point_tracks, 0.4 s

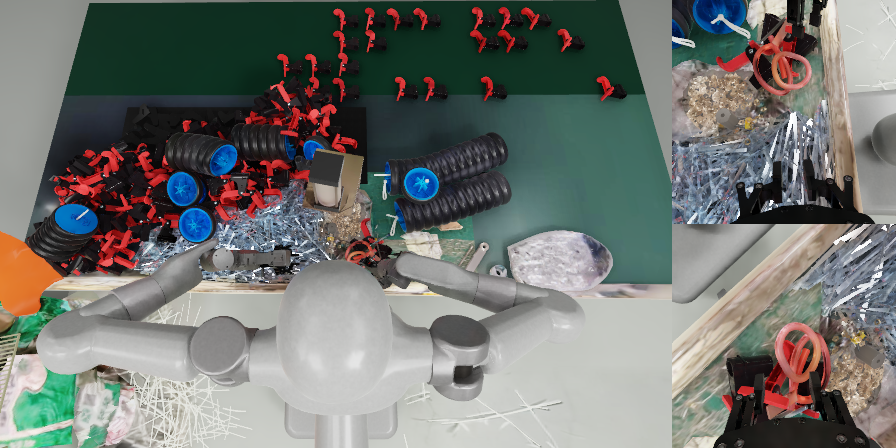R 104 143 1173, -28 12 95, -76 -63 -15, 42. L -131 111 1140, 73 6 69, 6 99 -15, 20. Camera 1281, -1 -30 -95
0: (383.6, 268.7, 1.059)
1: (375.6, 274.6, 1.178)
2: (361.2, 262.7, 1.168)
10: (260.7, 260.1, 1.057)
11: (294.3, 266.1, 1.137)
12: (293.8, 253.3, 1.143)

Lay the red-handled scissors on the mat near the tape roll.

0: (382.9, 269.0, 1.072)
1: (374.5, 274.3, 1.190)
2: (361.5, 263.4, 1.182)
10: (260.7, 260.1, 1.057)
11: (294.4, 266.4, 1.137)
12: (293.8, 253.2, 1.143)
